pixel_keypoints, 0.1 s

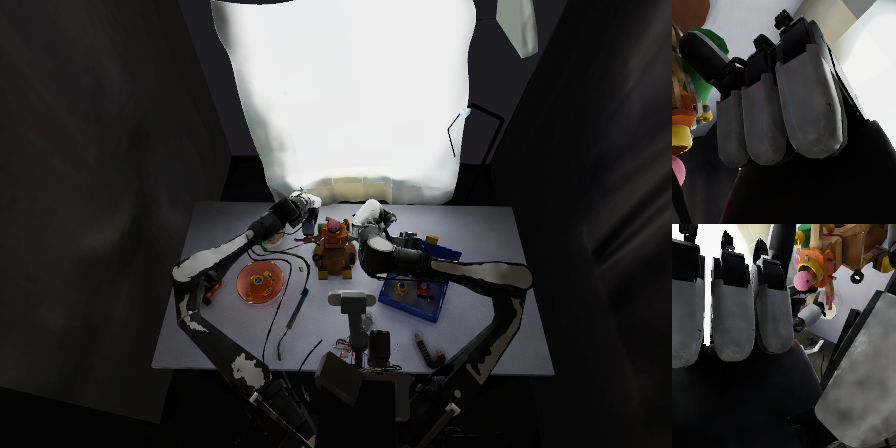R 133 44 1029, 21 54 81, 25 77 -58, 64, tips 31 119 77, 34 29 83, 22 77 10, 38 76 -3, 52 74 -17. L -80 26 1233, 46 72 52, 13 -64 76, 8, tips 33 -85 71, 34 -50 73, 21 -71 12, 36 -70 -1, 51 -70 -13. Camera 1200, -2 -53 -85

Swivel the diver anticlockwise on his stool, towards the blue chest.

R544487500545504502556546498t500499500i500501500 L451484487472521488471527494t500499500i500500500
